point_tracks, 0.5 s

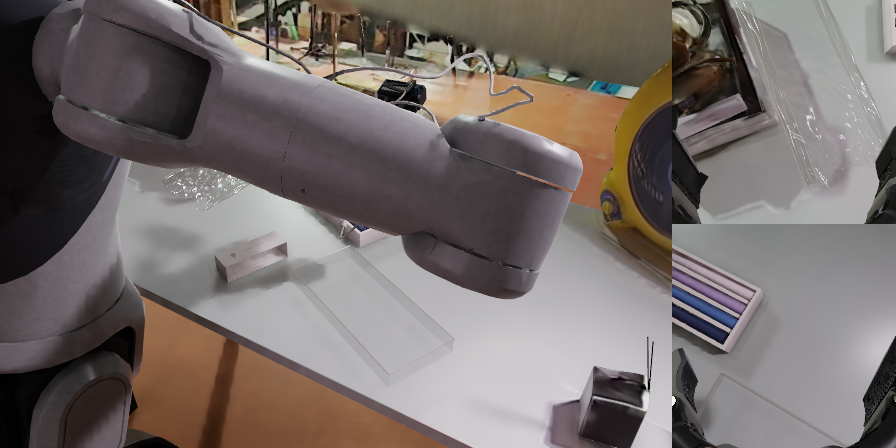R 122 -88 911, 40 5 91, 88 25 -40, 121. L -355 -293 1195, 63 19 75, 61 46 -64, 121. Camera 665, 0 -82 -57
0: (386.8, 159.5, 0.802)
1: (371.2, 162.4, 0.940)
2: (450.9, 180.2, 0.883)
10: (120.8, 66.5, 1.106)
11: (186.4, 99.2, 1.150)
12: (158.9, 79.4, 1.240)

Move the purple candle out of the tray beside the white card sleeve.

0: (374.0, 155.2, 0.826)
1: (378.3, 161.8, 0.953)
2: (422.0, 181.8, 0.915)
10: (127.9, 68.5, 1.112)
11: (189.4, 107.2, 1.149)
12: (171.9, 77.8, 1.240)
